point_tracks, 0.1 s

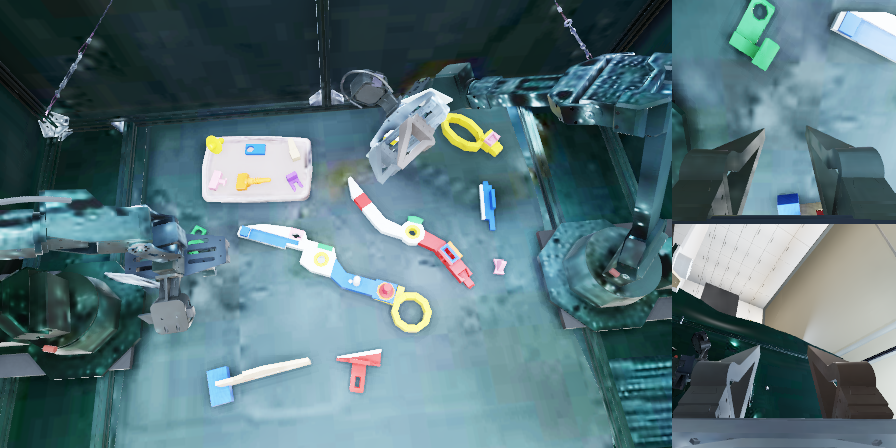R 80 -80 622, -39 68 -61, 53 -38 -76, 44. L -235 75 724, 3 35 93, 99 -13 2, 37. Camera 795, -1 -37 -93
0: (414.4, 123.8, 0.696)
1: (377.8, 178.9, 0.647)
2: (405.7, 157.7, 0.598)
10: (169.1, 247.1, 0.612)
11: (213.8, 266.5, 0.725)
12: (180.0, 271.0, 0.724)

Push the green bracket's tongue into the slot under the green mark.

0: (414.4, 123.9, 0.696)
1: (377.8, 179.0, 0.647)
2: (405.7, 157.7, 0.598)
10: (160.2, 246.4, 0.627)
11: (203.5, 272.9, 0.735)
12: (172.5, 263.8, 0.742)
